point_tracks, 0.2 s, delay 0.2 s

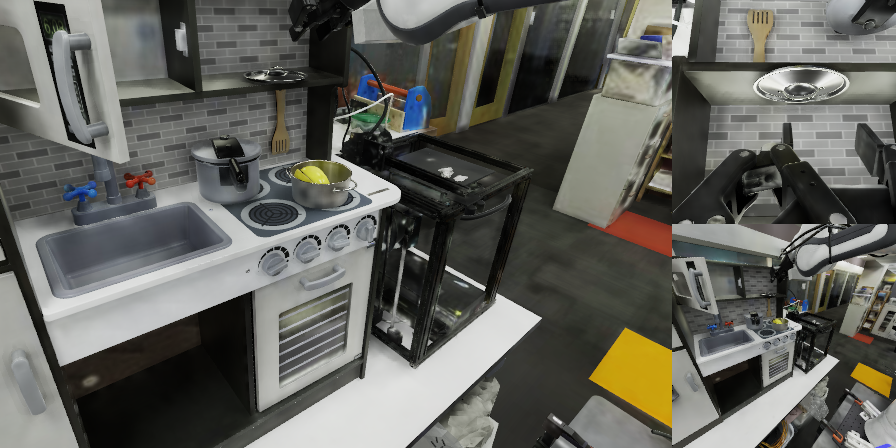R -43 -306 692, -55 18 81, -77 27 -58, 50. Camera 381, 6 -87 -49
0: (352.9, -14.6, 0.595)
1: (326.0, 32.7, 0.713)
2: (290.8, 33.0, 0.672)

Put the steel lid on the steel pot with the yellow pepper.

0: (353.1, -16.9, 0.598)
1: (326.1, 28.7, 0.716)
2: (290.9, 29.7, 0.675)
